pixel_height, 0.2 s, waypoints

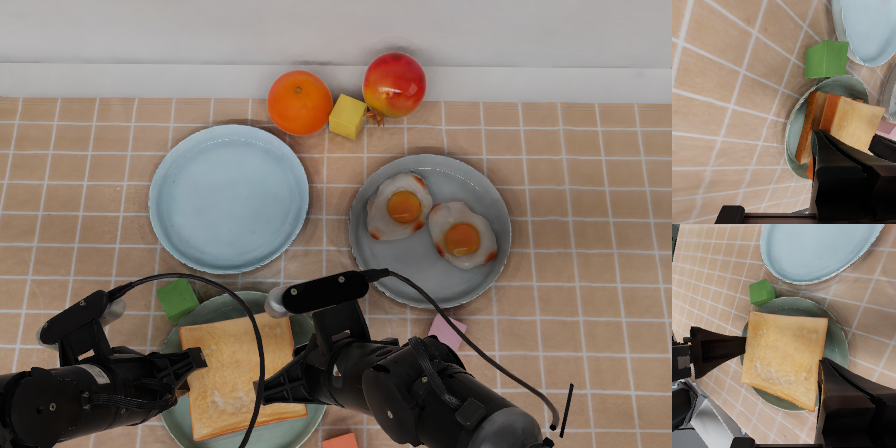R -37 707 106, -42 88 22, 88 33 35, 0. L -161 710 88, 36 91 22, 84 -42 34, 0. Camera 757, -1 94 34, 100 1 0

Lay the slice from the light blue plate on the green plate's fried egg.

R324358058502500500500 L157383051500496500500
